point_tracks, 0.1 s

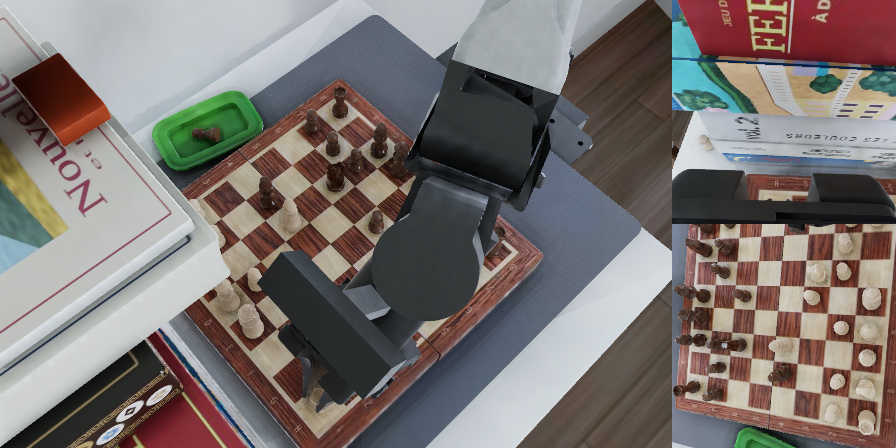R -11 136 511, -60 75 29, -67 -66 33, 11. Camera 573, -1 -45 -89
0: (416.6, 286.2, 0.476)
1: (334.9, 408.8, 0.506)
2: (308.8, 379.4, 0.516)

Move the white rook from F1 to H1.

0: (416.4, 288.9, 0.476)
1: (332.8, 409.1, 0.507)
2: (310.4, 383.7, 0.516)
